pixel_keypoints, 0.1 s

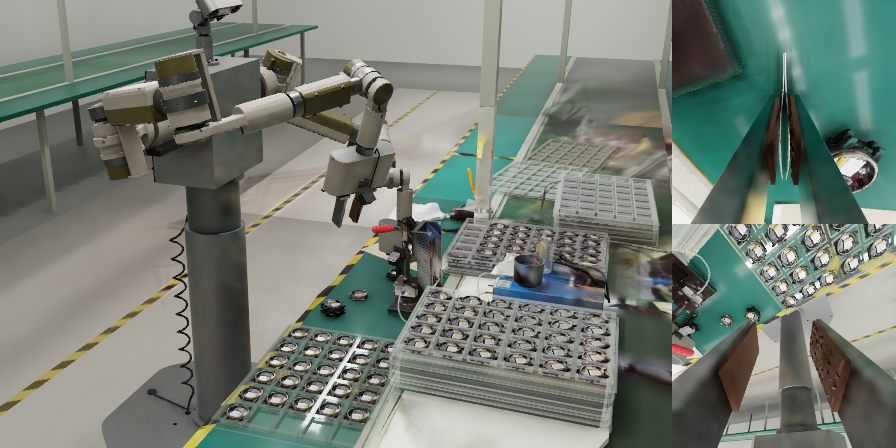R 21 -14 1643, -21 78 58, -79 21 -57, 37. L 180 161 2120, 0 94 34, -76 -22 61, 6. Camera 896, 0 -94 -34

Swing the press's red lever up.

R530443529524499532508503542 L569515496565575494571578497
